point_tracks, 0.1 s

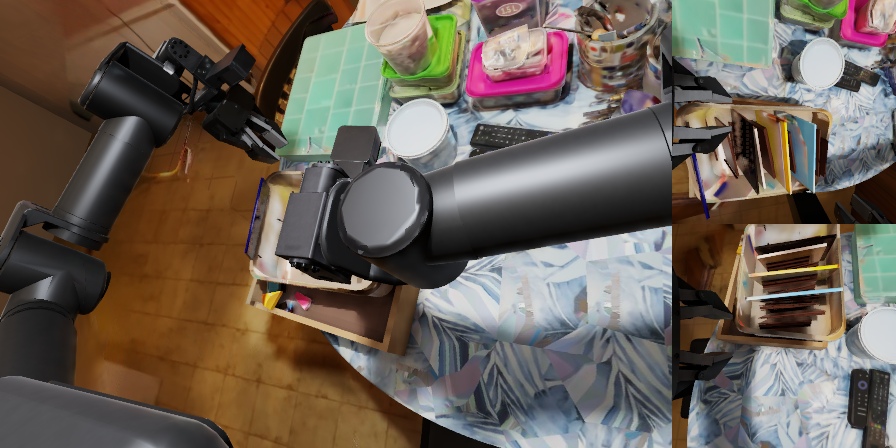R 50 58 598, 32 31 90, 93 10 -36, 42. L -109 -132 771, 69 53 49, -32 84 -45, 29. Camera 743, -51 -33 -79
0: (346.3, 242.6, 0.490)
1: (350.9, 263.8, 0.609)
2: (394.6, 270.0, 0.587)
10: (217.6, 103.5, 0.712)
11: (268.5, 159.7, 0.760)
12: (279.2, 138.3, 0.782)

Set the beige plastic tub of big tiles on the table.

0: (341.5, 244.3, 0.494)
1: (346.1, 265.7, 0.612)
2: (389.4, 272.2, 0.590)
10: (220.0, 102.3, 0.716)
11: (268.3, 159.8, 0.765)
12: (279.8, 139.0, 0.787)
